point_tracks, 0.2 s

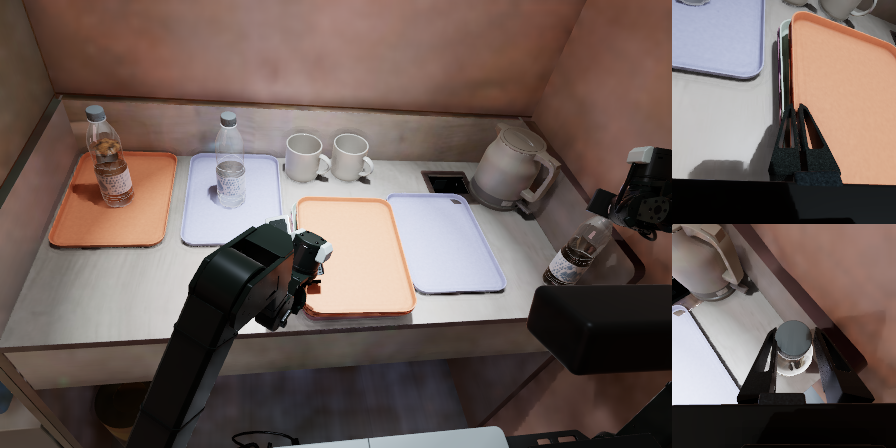R 532 -23 828, 31 -2 95, 86 43 -27, 30. L -74 53 860, -3 -29 96, 98 -20 -3, 2. Camera 719, 14 -69 -71
0: (632.6, 211.6, 0.714)
1: (597.7, 206.4, 0.835)
2: (624.7, 217.4, 0.821)
10: (295.8, 274.7, 0.745)
11: (304.5, 249.5, 0.859)
12: (294.0, 251.6, 0.860)

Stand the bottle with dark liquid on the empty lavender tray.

0: (641.7, 201.1, 0.698)
1: (608.5, 195.7, 0.816)
2: (630.0, 204.6, 0.806)
10: (295.9, 274.7, 0.745)
11: (304.3, 249.6, 0.859)
12: (294.5, 251.5, 0.860)
